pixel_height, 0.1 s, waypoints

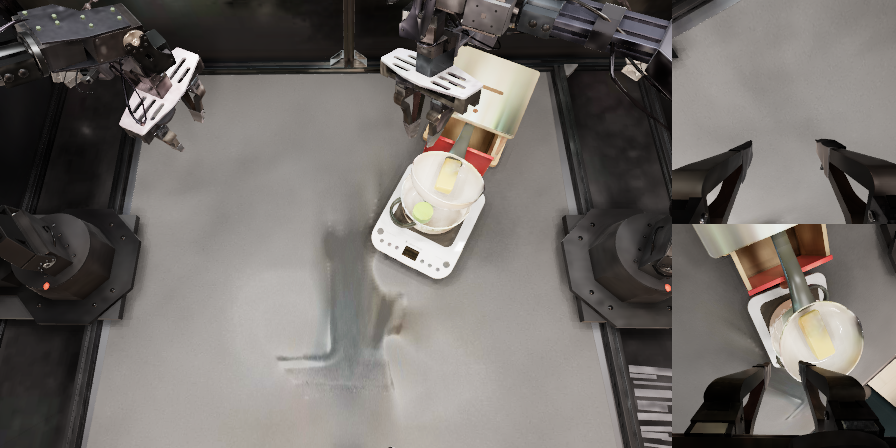R 114 590 359, 6 94 -35, 66 -30 -69, 27. L -256 626 394, 1 100 0, 43 0 90, 51. Camera 766, -2 94 35, 100 3 0

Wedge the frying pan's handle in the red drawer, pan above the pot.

R424114209500502499501 L188132141499501499501
